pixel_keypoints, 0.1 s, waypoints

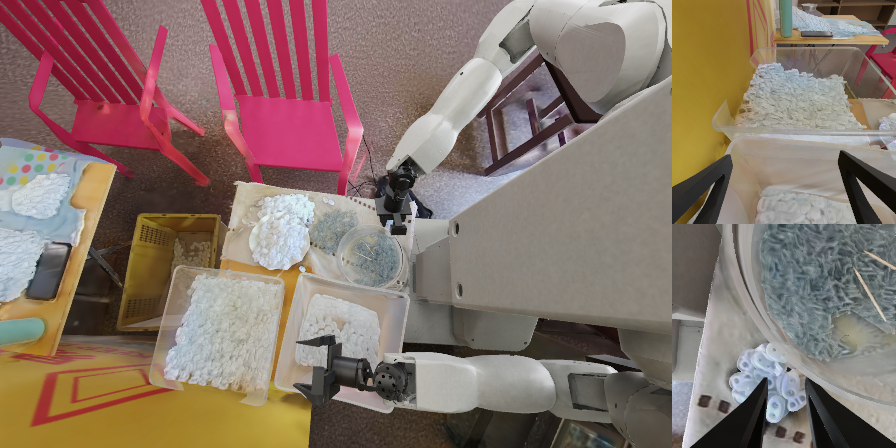R 171 3 883, 1 64 77, -100 2 0, 31. L -84 324 634, -93 3 36, 6 -97 24, 89. Camera 875, 0 -25 -97

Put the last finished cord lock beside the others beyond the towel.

R558463499561501500543503500 L513720500
